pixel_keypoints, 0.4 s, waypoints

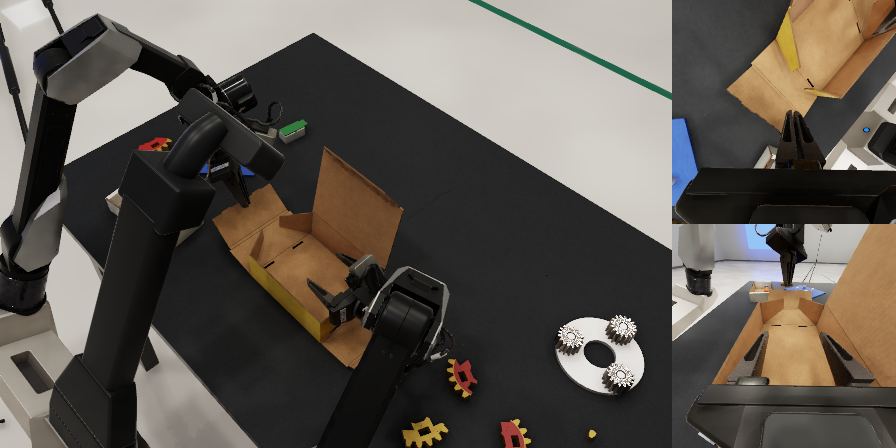R -15 80 1106, -70 -51 50, 72 -54 44, 70. L -164 -47 1187, 40 82 42, -5 47 -88, 0. Camera 964, 0 -65 -76

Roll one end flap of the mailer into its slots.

R542632500473593501509549499 L363368515400452514398447514
